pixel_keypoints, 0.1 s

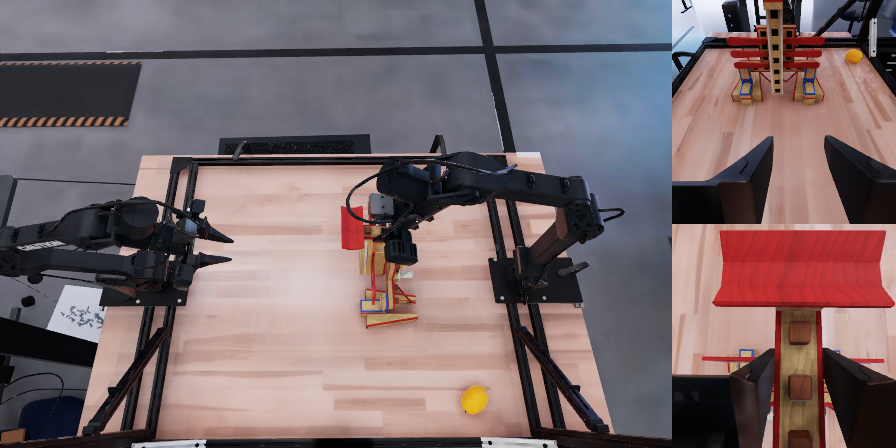R 85 16 807, -49 37 79, -1 -91 42, 31. L -228 55 824, 88 21 43, 0 90 -43, 37. Camera 1024, 0 -42 -91

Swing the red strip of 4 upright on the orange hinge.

R582476500544519508544506492 L333522502392561503395520506
